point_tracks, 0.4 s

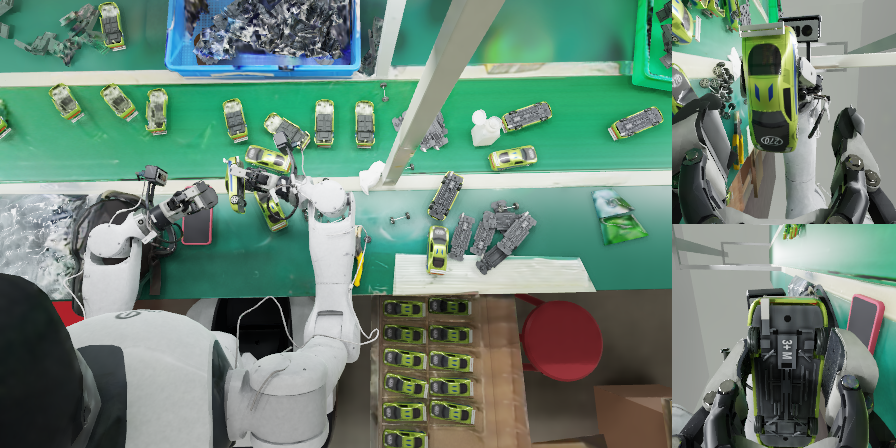R -241 -124 959, -94 -29 18, 15 11 98, 58. L -309 -83 939, 85 -52 12, 7 -13 -99, 79. Camera 1092, 0 -15 -99
0: (283.0, 187.4, 0.938)
1: (232.2, 170.2, 0.921)
2: (244.7, 177.7, 0.998)
10: (164.0, 215.1, 0.924)
11: (203.0, 185.0, 0.890)
12: (213.6, 193.8, 0.988)

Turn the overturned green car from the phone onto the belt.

0: (290.6, 181.8, 0.946)
1: (243.1, 164.0, 0.935)
2: (246.7, 168.5, 0.971)
10: (176.7, 214.1, 0.930)
11: (214.5, 183.9, 0.892)
12: (226.2, 193.7, 0.989)
